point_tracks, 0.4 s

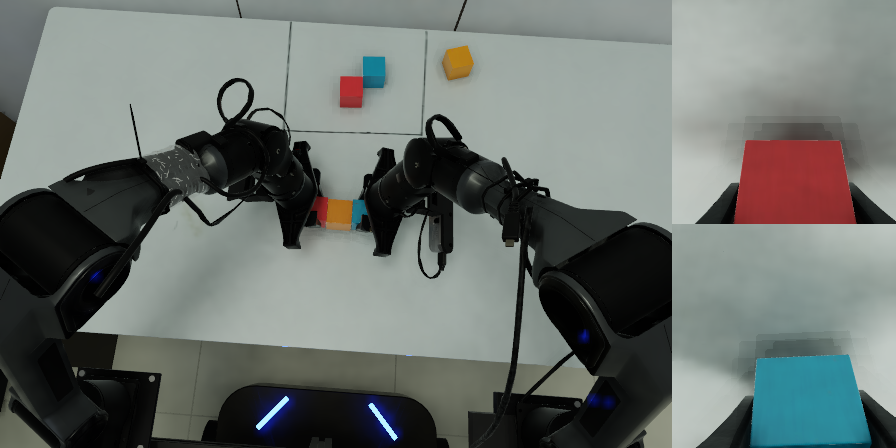R 48 -15 773, -33 26 91, -7 95 -30, 39. L -36 -22 772, 31 32 90, 8 -95 31, 39. Camera 776, 0 -27 -96
0: (399.9, 190.6, 0.664)
1: (366.9, 197.5, 0.782)
2: (365.1, 232.2, 0.764)
10: (282.9, 180.5, 0.664)
11: (315.1, 193.3, 0.781)
12: (311.8, 227.9, 0.763)

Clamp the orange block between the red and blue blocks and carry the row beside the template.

0: (399.0, 158.7, 0.602)
1: (360.3, 182.0, 0.713)
2: (359.6, 194.6, 0.708)
10: (287.7, 148.1, 0.601)
11: (323.6, 178.3, 0.710)
12: (322.4, 190.9, 0.704)
